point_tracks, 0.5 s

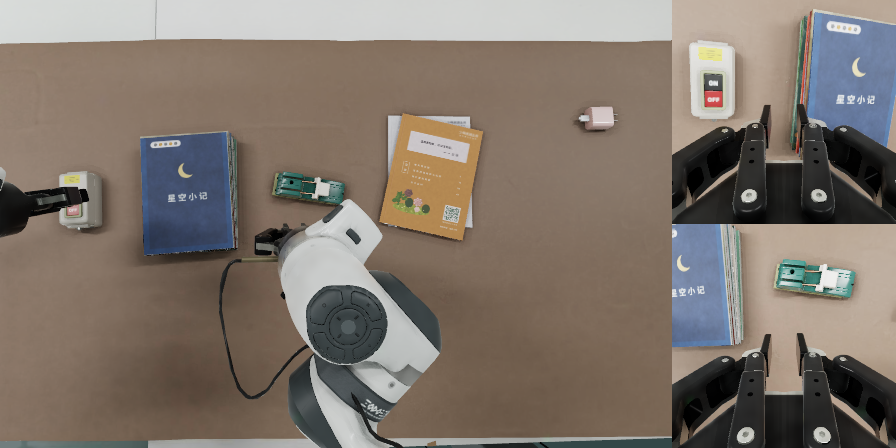R -66 12 689, -23 -22 95, 97 0 23, 26. L -427 -42 701, 20 -17 96, 96 -16 -23, 26. Camera 861, 0 -11 -99
0: (306.8, 252.9, 0.576)
1: (280.3, 231.4, 0.684)
2: (308.8, 231.3, 0.695)
10: (4.3, 208.2, 0.585)
11: (85.4, 195.5, 0.695)
12: (62.3, 200.3, 0.706)

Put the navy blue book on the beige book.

0: (307.4, 253.1, 0.576)
1: (279.2, 230.6, 0.683)
2: (307.8, 230.3, 0.695)
10: (-3.7, 209.2, 0.579)
11: (79.5, 195.4, 0.689)
12: (56.0, 199.8, 0.700)
